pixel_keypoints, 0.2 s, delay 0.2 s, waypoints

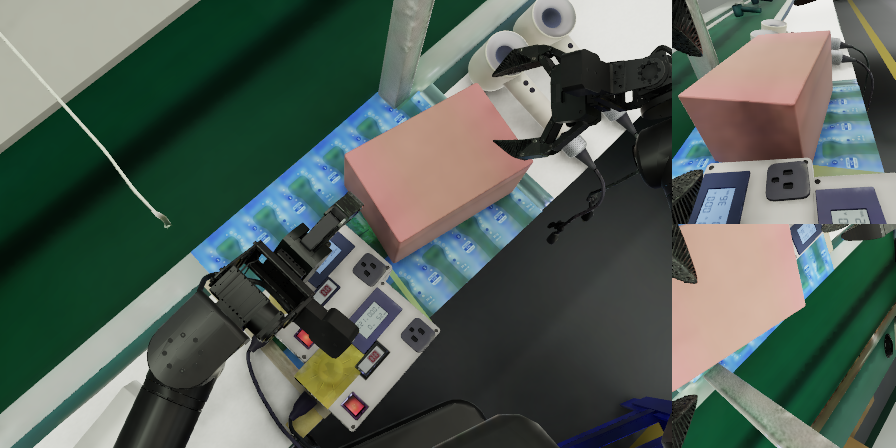R 219 -167 1047, -75 4 66, 0 -100 7, 95. L 19 -11 1040, 51 -42 75, -47 59 65, 95. Camera 1142, 0 -29 -96

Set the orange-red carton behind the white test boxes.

R750302529680384535671273530 L469543499495521499533451499
